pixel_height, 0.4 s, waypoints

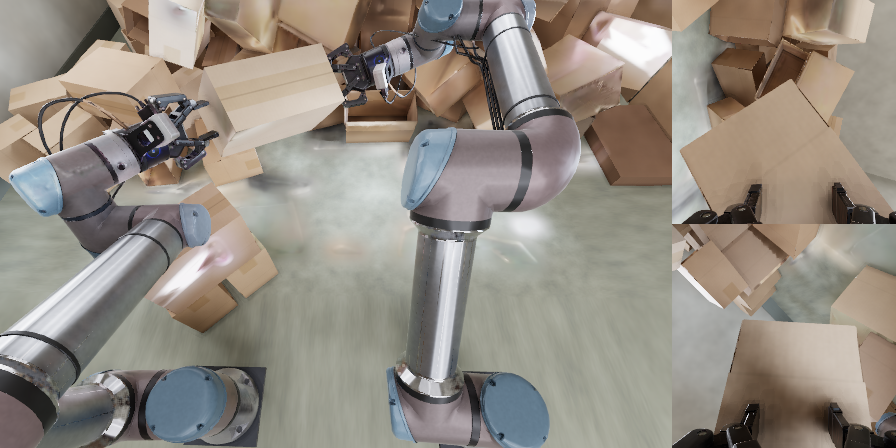R -55 487 671, -94 20 -27, 34 64 -69, 58. L -279 434 515, 55 27 79, -3 -94 34, 59. Camera 960, -3 86 51, 100 4 0

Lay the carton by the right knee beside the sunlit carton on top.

R261101470484493466501 L148149493477476478499
